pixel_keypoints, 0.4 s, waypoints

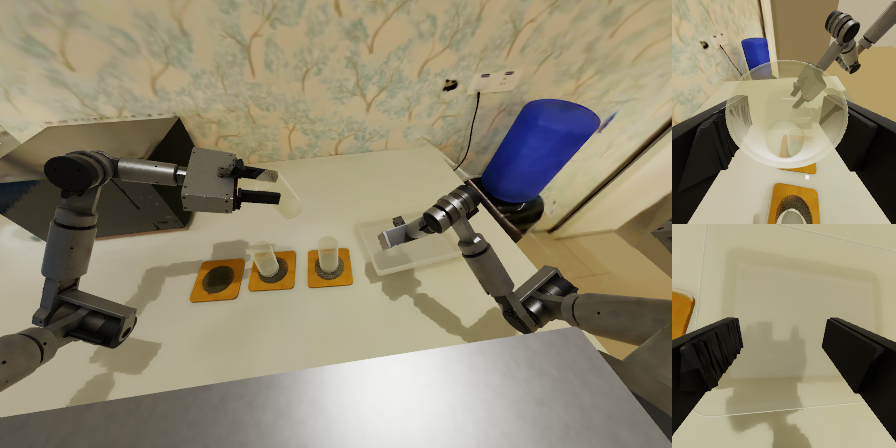R 191 46 721, 1 18 98, 95 -31 5, 72. L -144 -84 518, 91 6 41, 22 78 -59, 62. Base. Head -8 49. Camera 682, -1 -66 -75

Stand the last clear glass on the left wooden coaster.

R618532460586565432615555448 L378434500438461508436430493 B500500500 E500499
